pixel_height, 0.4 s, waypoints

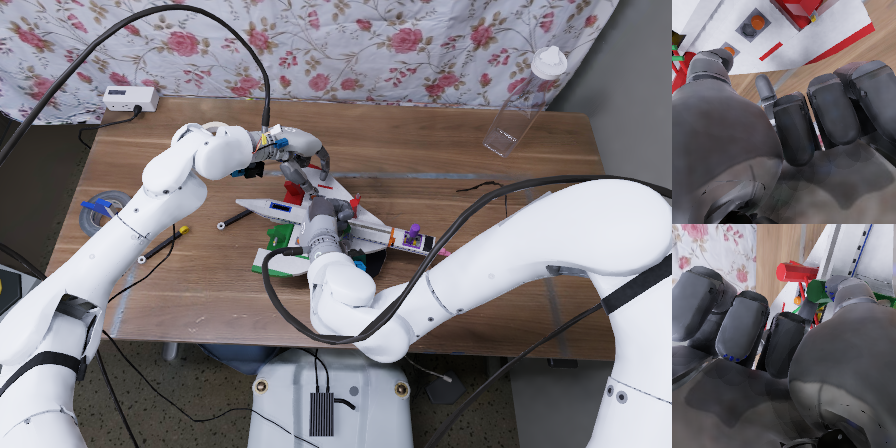R 25 728 332, 59 70 40, 54 3 -84, 13, tips -35 -156 229, -33 -178 232, -13 -144 135, 8 -147 132, 28 -154 129. L -30 734 445, 17 96 -21, 34 14 93, 28, tips -60 147 225, -60 184 225, -25 147 126, -5 154 128, 13 161 121. Camera 947, 1 90 43, 100 -1 0

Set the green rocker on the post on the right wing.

R344233209500500501487t500500500i500500500r500500500 L318184214500500500502t500500500i500499500
